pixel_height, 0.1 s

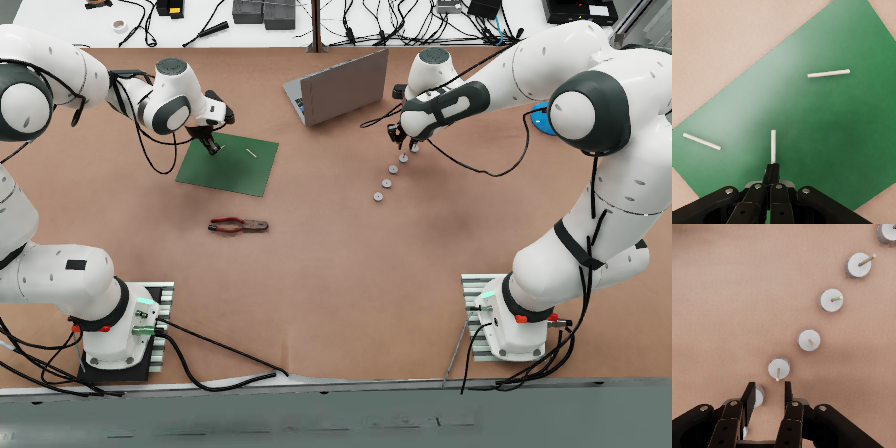R 236 992 710, 0 100 0, 100 0 1, 31. L -376 1029 705, 1 100 2, 65 0 -76, 2. Camera 1076, 2 91 40, 100 -2 0

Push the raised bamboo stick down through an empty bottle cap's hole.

R400138144499499526501 L230147098505517482498
